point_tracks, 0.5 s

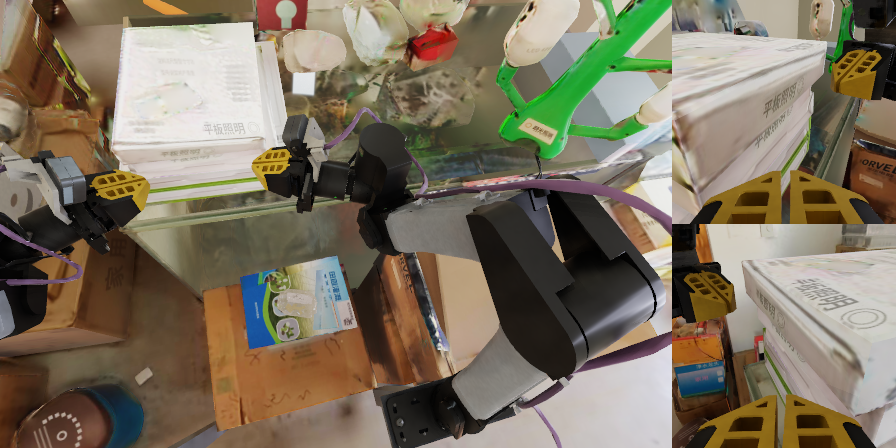R -113 -85 521, -98 -18 2, 17 -89 43, 0. L -272 -54 485, 76 -53 38, 63 73 -26, 0. Camera 615, 12 -40 -91
0: (339.7, 180.8, 0.519)
1: (258.2, 172.3, 0.516)
2: (261.7, 161.2, 0.525)
10: (45.3, 231.2, 0.439)
11: (142.5, 189.9, 0.482)
12: (135.4, 179.7, 0.487)

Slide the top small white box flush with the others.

0: (334.6, 181.2, 0.518)
1: (255.2, 165.2, 0.522)
2: (260.2, 154.9, 0.531)
10: (52.1, 225.1, 0.441)
11: (143.3, 177.1, 0.488)
12: (134.7, 168.1, 0.492)
